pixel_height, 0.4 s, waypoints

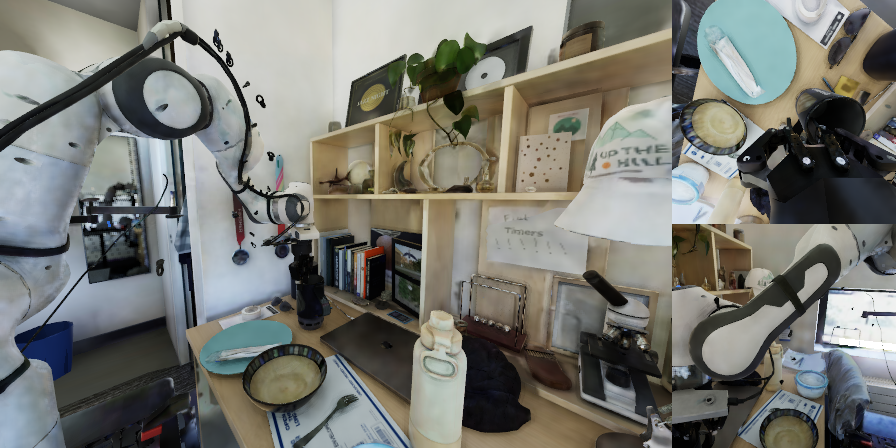R -117 305 776, 0 100 -1, 33 1 94, 36. Camera 482, 0 12 99, 100 1 0

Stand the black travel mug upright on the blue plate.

R304287164501501500500
